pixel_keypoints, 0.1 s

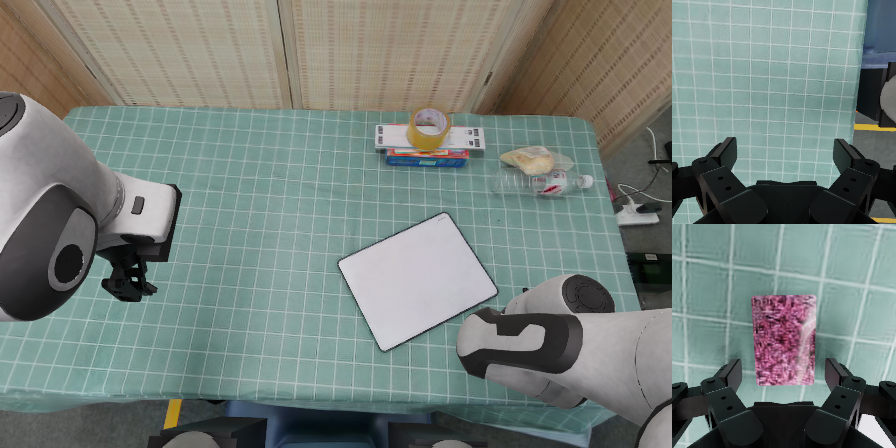R 337 228 819, 1 40 92, -100 7 -2, 74. L -272 54 590, -1 41 91, -3 91 -41, 85. Camera 863, 0 -39 -92

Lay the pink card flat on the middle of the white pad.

R683648502680659502637664502
